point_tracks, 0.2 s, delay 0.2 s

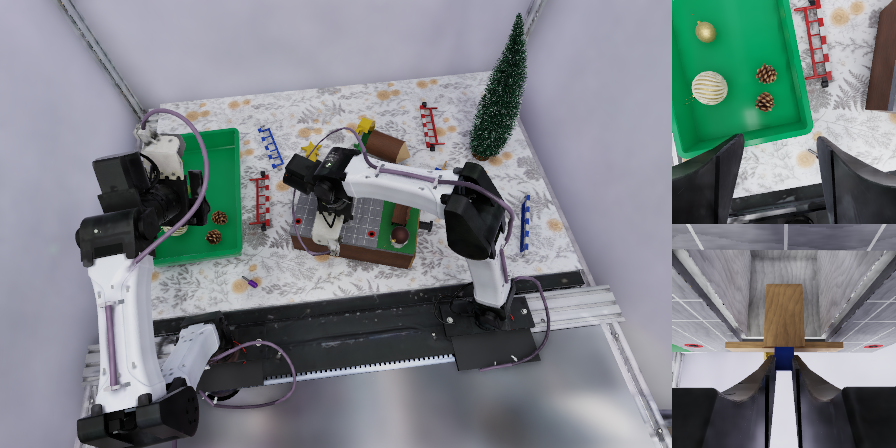R 15 -88 895, 10 6 99, -98 -15 11, 14. L -288 -38 735, 7 -35 94, 100 5 -5, 60. Camera 881, -2 -46 -89
0: (337.2, 178.4, 0.776)
1: (349.2, 188.3, 0.893)
2: (335.3, 186.3, 0.897)
10: (159.0, 226.2, 0.623)
11: (210.1, 205.8, 0.733)
12: (170.4, 203.8, 0.737)

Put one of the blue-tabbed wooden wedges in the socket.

0: (337.5, 176.9, 0.783)
1: (347.1, 186.0, 0.901)
2: (339.0, 184.7, 0.903)
10: (159.0, 226.3, 0.623)
11: (210.3, 205.8, 0.733)
12: (170.3, 203.8, 0.737)
